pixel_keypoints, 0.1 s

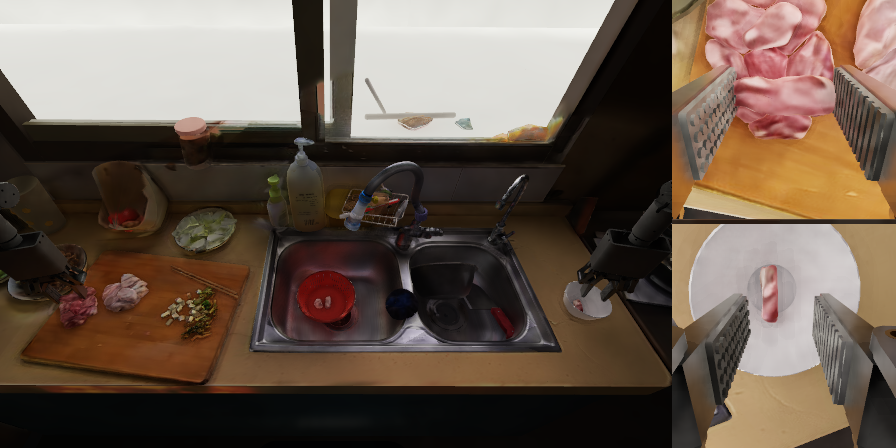R 630 166 778, 14 68 72, 93 16 -33, 33. L -652 173 783, -1 69 72, 96 -18 19, 47. Base. Camera 938, 1 -68 -73

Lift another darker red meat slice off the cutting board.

R784554489745594492775602489 L201558491247598491219606493 B500500500
